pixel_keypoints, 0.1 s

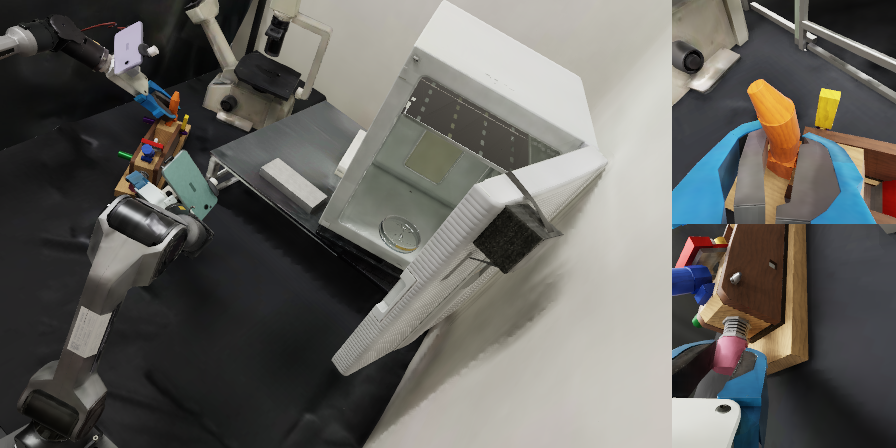R -460 -88 1054, -59 -38 72, 34 69 64, 26. L -434 -296 1215, 58 36 73, 23 79 -57, 22. Camera 867, 37 -66 -66

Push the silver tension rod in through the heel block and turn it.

R316470498298436503305450493 L298298500339341503338332496
